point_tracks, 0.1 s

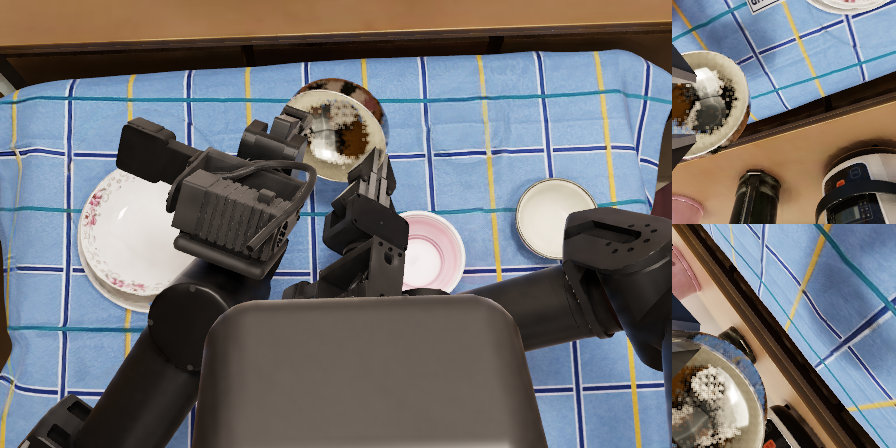R 44 -69 982, 11 -80 59, -79 -43 -43, 8. L -45 -89 886, 21 -38 90, 28 -86 -43, 39. Camera 1084, 0 -22 -98
0: (364.1, 249.0, 0.912)
1: (382.7, 170.8, 0.989)
2: (364.5, 159.9, 0.976)
10: (260.6, 177.6, 0.778)
11: (300.4, 114.7, 0.874)
12: (286.3, 164.9, 0.899)

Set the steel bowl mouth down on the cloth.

0: (364.2, 252.8, 0.916)
1: (380.0, 170.3, 0.987)
2: (366.5, 163.1, 0.978)
10: (274.8, 167.1, 0.773)
11: (312.7, 105.2, 0.869)
12: (298.5, 157.3, 0.894)
